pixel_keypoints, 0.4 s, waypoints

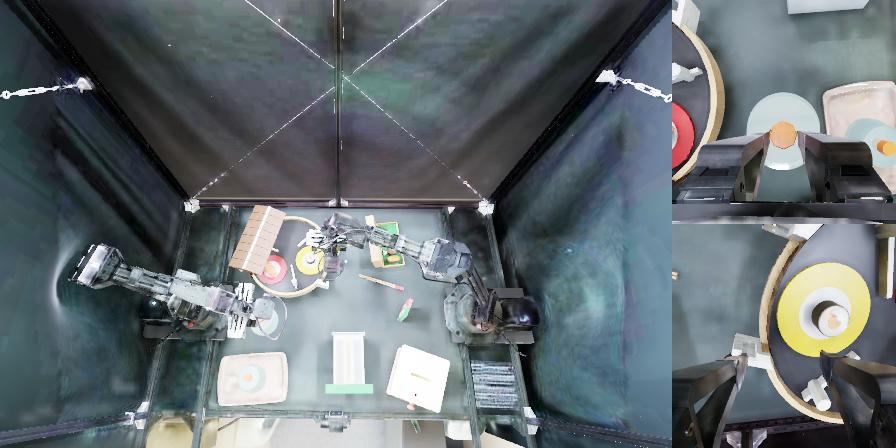R -33 84 1157, -16 42 89, -99 -4 -16, 55. L -228 275 1022, 36 43 83, -8 90 -43, 22. Camera 1245, 0 -42 -91

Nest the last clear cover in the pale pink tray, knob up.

R488513508493533509472534507 L392664477416682483418667477
